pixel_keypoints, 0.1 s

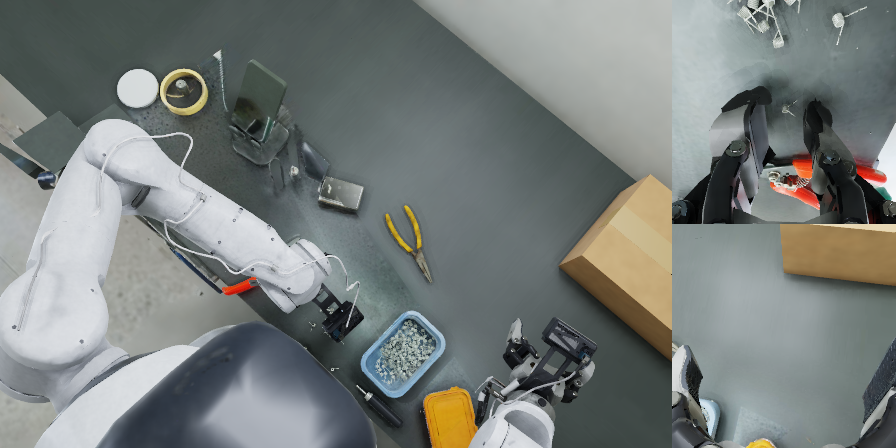R 343 188 1079, 45 -53 72, 82 56 -11, 120. L -67 130 1296, 0 21 98, -72 68 -15, 23. Camera 1308, 0 -21 -98

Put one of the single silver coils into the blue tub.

L463591501459612502472593501
